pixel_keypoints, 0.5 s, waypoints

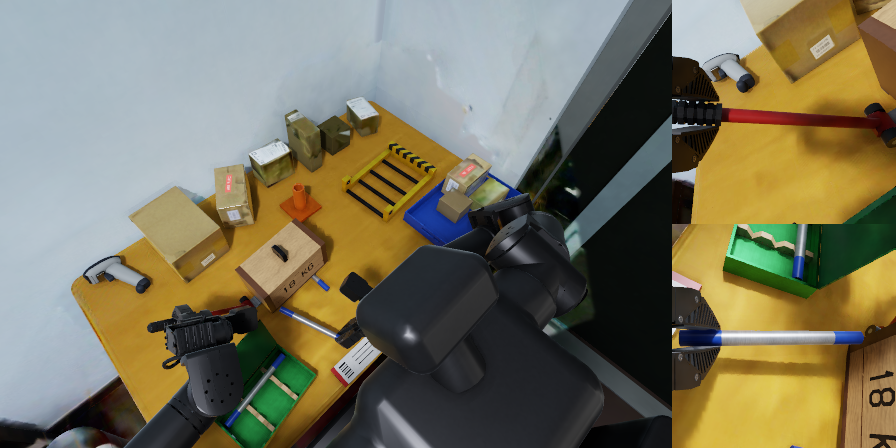R 18 293 958, -52 53 67, 36 -58 73, 16. L -360 225 855, -58 6 81, 9 100 -1, 24. Camera 1002, 0 -56 -83

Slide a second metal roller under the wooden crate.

R523670489499687513504680498 L348696521344680530342668528
